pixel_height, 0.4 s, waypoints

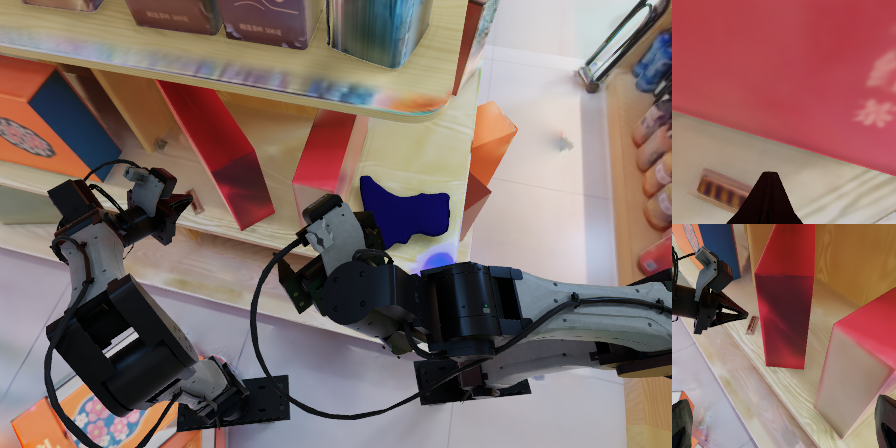R -46 485 235, -60 36 72, 77 -1 64, 91. L -304 676 415, 52 46 72, 80 2 -60, 0. Camera 1103, -2 88 47, 100 2 0

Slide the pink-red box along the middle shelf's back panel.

R309240618500500500501 L198204414500508495500
